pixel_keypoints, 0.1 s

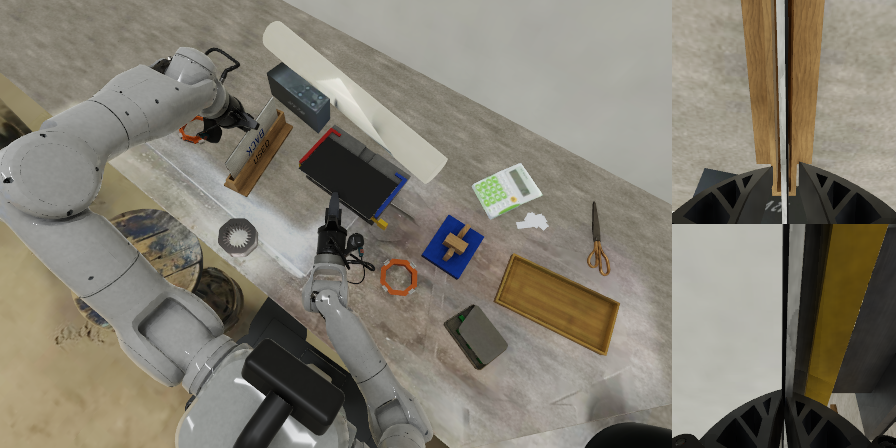R -9 -66 940, 8 -94 35, 0 35 94, 0. L -230 -250 931, 16 4 99, -89 -43 16, 24. Camera 954, 0 -34 -94

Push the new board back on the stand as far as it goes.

R494526501497457501498462501 L388328500403348499416356501
